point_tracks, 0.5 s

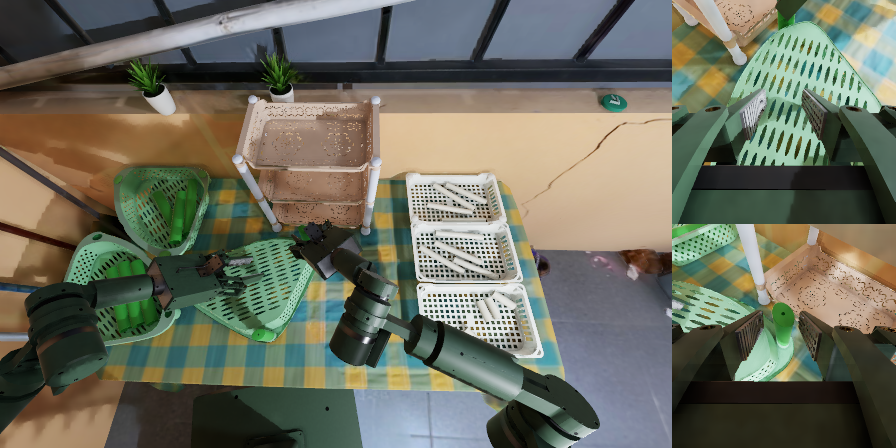R -81 23 678, -41 -18 90, 78 -58 24, 44. L -206 110 655, 49 2 87, 61 71 -35, 45. Base. Camera 700, -4 -42 -91
0: (321.0, 244.6, 0.571)
1: (293.8, 240.5, 0.671)
2: (314.2, 225.5, 0.686)
10: (207.8, 276.1, 0.551)
11: (258.8, 279.0, 0.644)
12: (245.7, 258.6, 0.667)
base: (0.000, 0.000, 0.000)

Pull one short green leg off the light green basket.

0: (321.0, 244.6, 0.571)
1: (296.0, 238.9, 0.672)
2: (312.1, 227.1, 0.684)
10: (207.8, 276.1, 0.551)
11: (259.0, 279.2, 0.643)
12: (245.6, 258.4, 0.667)
